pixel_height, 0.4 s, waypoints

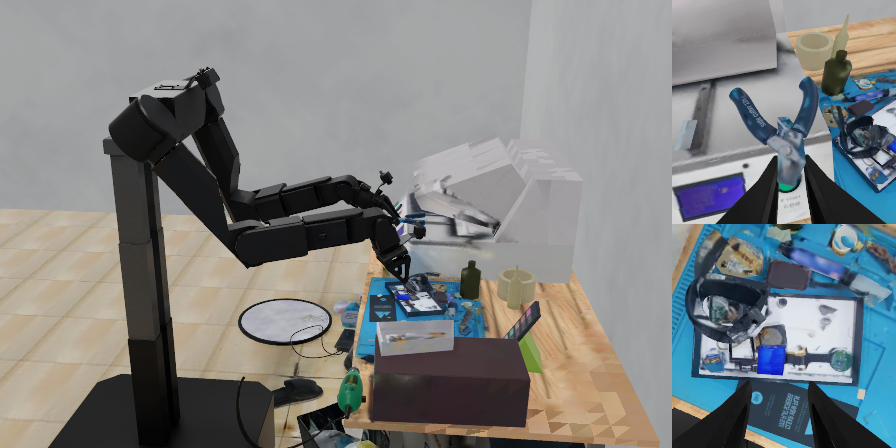R 169 762 1701, 39 91 12, 28 0 -96, 43. L 171 687 1919, 84 51 -22, -26 2 -97, 19. Camera 846, 0 34 94, 100 0 0

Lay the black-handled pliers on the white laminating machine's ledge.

R401286048499500503508 L412225138498488500488
